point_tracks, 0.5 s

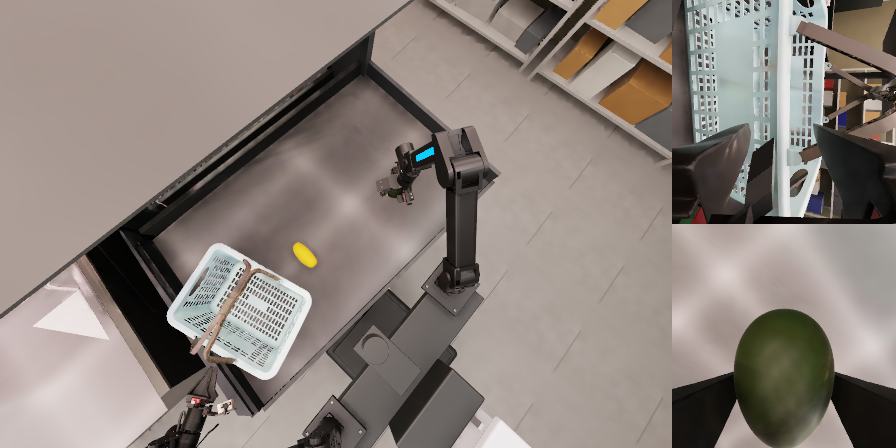R 249 -133 1018, 0 24 97, 16 96 -24, 62. L -381 455 789, 16 -83 54, 16 -51 -84, 54. Camera 1079, 0 -23 -97
0: (406.8, 177.8, 0.901)
1: (396.5, 180.9, 1.028)
2: (401.2, 200.0, 1.008)
10: (194.1, 420.0, 0.725)
11: (209.0, 371.3, 0.758)
12: (215.0, 372.0, 0.820)

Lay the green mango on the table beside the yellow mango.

0: (388.3, 187.4, 0.890)
1: (382.6, 191.1, 1.015)
2: (382.3, 207.2, 0.998)
10: (194.1, 420.0, 0.725)
11: (208.9, 371.4, 0.758)
12: (214.9, 372.0, 0.820)
